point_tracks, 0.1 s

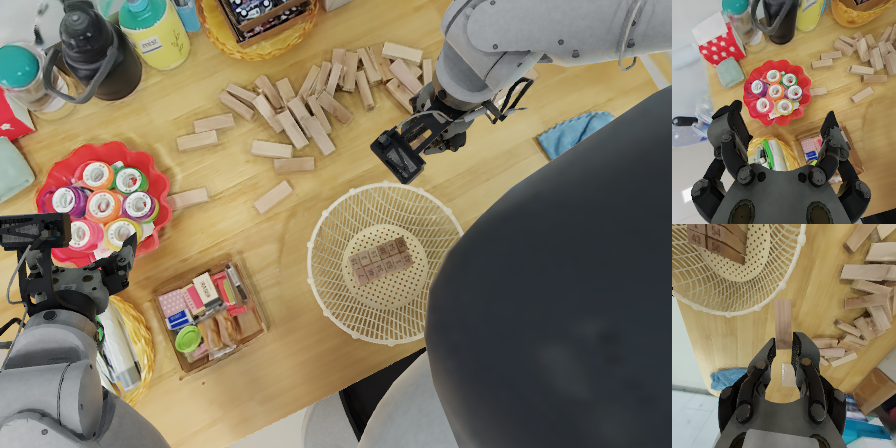R 128 -119 855, -17 35 92, -64 -75 17, 21. L -320 24 759, -13 -63 77, 99 -9 10, 99. Camera 946, 0 -19 -98
0: (452.5, 97.6, 0.745)
1: (432.8, 152.9, 0.852)
2: (414.0, 132.6, 0.859)
10: (70.8, 310.9, 0.668)
11: (137.5, 238.3, 0.765)
12: (43.5, 246.5, 0.754)

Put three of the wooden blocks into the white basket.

0: (456.5, 123.2, 0.724)
1: (436.2, 166.6, 0.837)
2: (427.2, 156.2, 0.840)
10: (91.0, 295.2, 0.682)
11: (157.5, 237.6, 0.786)
12: (77.0, 233.4, 0.776)
